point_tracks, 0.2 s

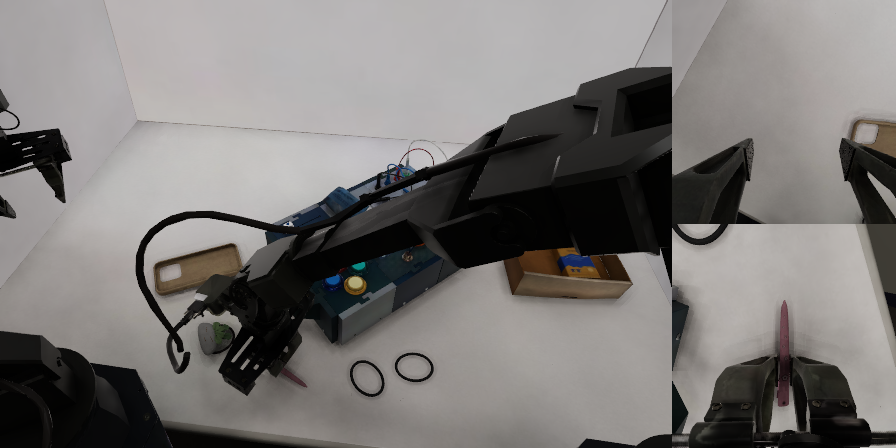R -85 206 597, 1 69 72, -52 62 -59, 9. L -433 -31 591, -7 57 82, 89 -33 30, 59. Camera 586, 0 -69 -72
0: (266.8, 322.5, 0.511)
1: (283.3, 357.4, 0.606)
2: (271.4, 373.6, 0.589)
10: (-17.9, 141.0, 0.493)
11: (65.4, 194.2, 0.603)
12: (3.9, 211.5, 0.579)

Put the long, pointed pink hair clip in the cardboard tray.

0: (266.5, 321.6, 0.511)
1: (281.4, 358.9, 0.603)
2: (273.1, 370.2, 0.592)
10: (-18.0, 140.7, 0.493)
11: (65.2, 194.0, 0.603)
12: (3.9, 211.2, 0.579)
